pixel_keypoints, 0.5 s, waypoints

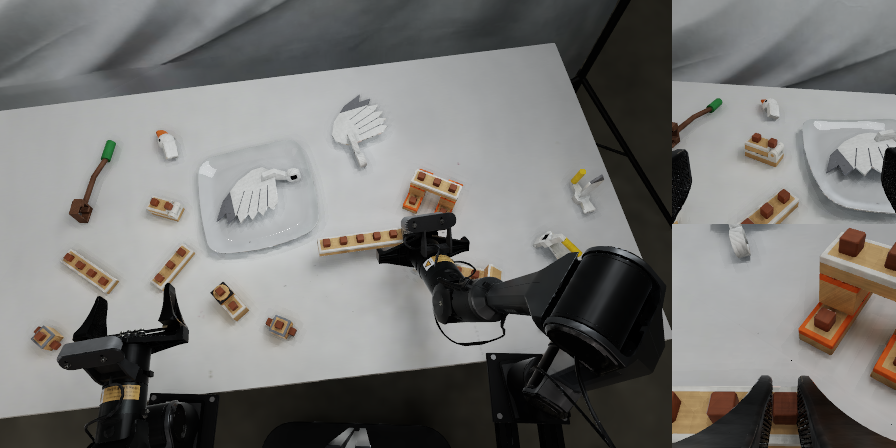R 141 12 843, -17 -46 87, 98 -13 13, 13. L -304 114 675, -14 -83 54, 98 -18 -3, 100. Camera 840, -6 -40 -92

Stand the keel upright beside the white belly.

R607570517581508508592506503 L292732500339601500263622500
